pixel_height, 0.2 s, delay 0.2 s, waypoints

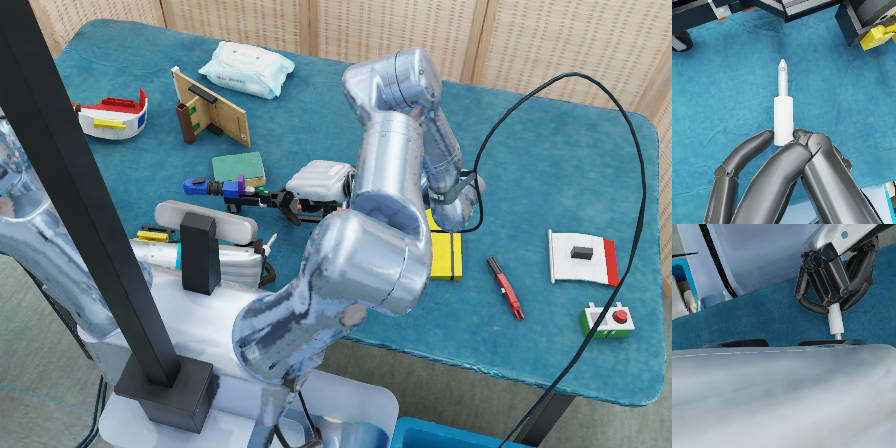R -42 915 669, -30 87 -39, -82 -3 57, 23, tips -7 98 112, -25 116 139, -25 80 84, -39 82 69, -57 80 62. L -130 1013 666, 23 86 45, 89 -1 -45, 14, tips 24 95 109, 54 108 136, 46 80 85, 53 84 62, 67 80 48. Camera 1058, 1 80 59, 100 -1 0

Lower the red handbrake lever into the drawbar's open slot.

R347211137492552490513t499499503i500503501 L258261045500500501486
